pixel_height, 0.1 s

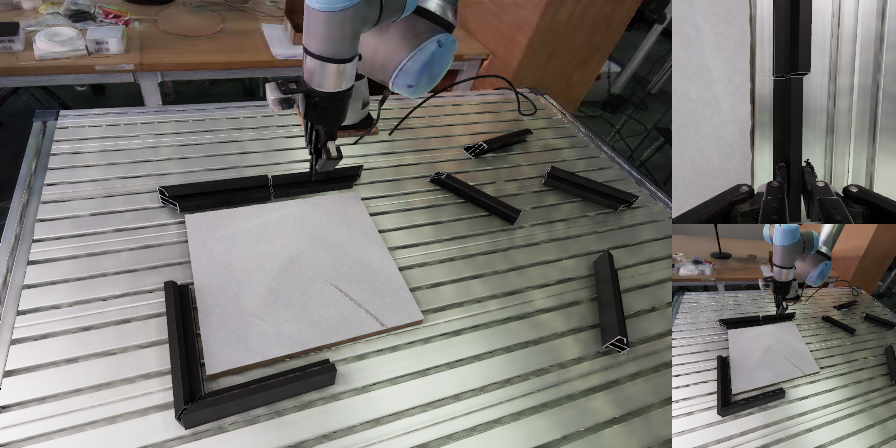R 27 457 559, 1 100 0, -33 0 95, 15. Camera 494, 9 72 69, 99 -13 0

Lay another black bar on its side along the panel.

R318170041500500500540
